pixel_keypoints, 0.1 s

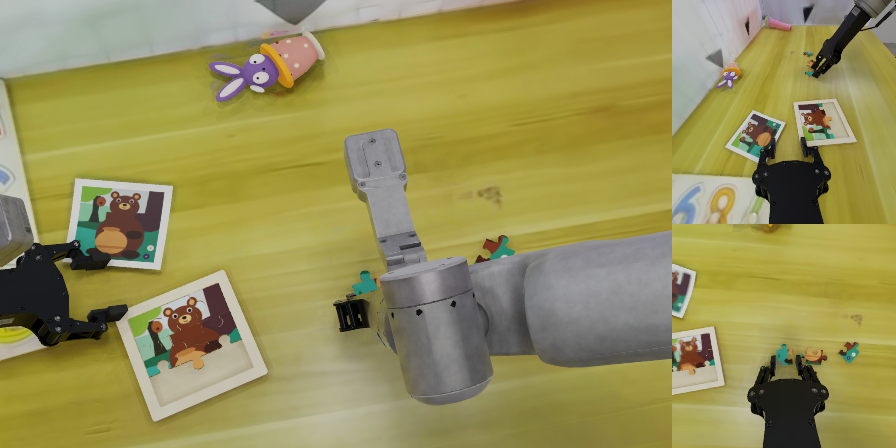R 38 67 920, -11 -1 99, 96 -24 11, 36. L -214 58 923, 76 -6 65, 38 85 -37, 46. Camera 886, 0 -41 -91

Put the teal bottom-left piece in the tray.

R563634503513627503567605502 L140617500275640501256551499
